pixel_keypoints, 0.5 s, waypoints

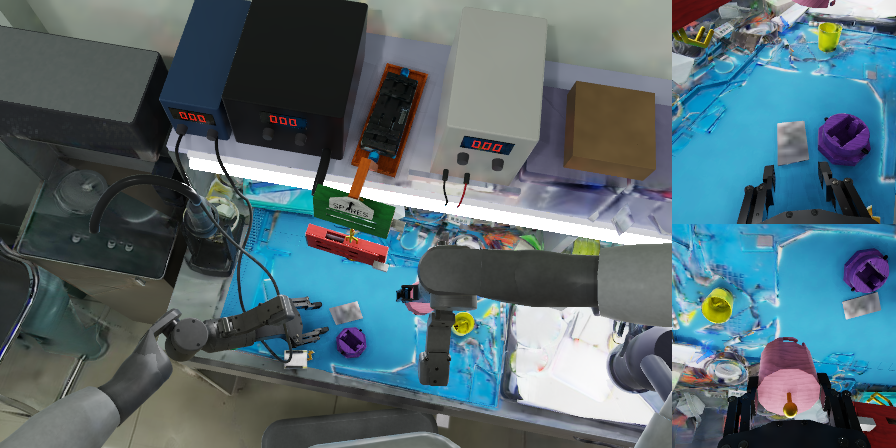R 149 125 968, 0 22 97, -100 -2 1, 55. L -33 180 1092, 87 -6 49, 27 89 -36, 42. Camera 1163, 0 -37 -93

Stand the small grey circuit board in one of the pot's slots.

R599598500606611500568610500 L442648516502661515494610516
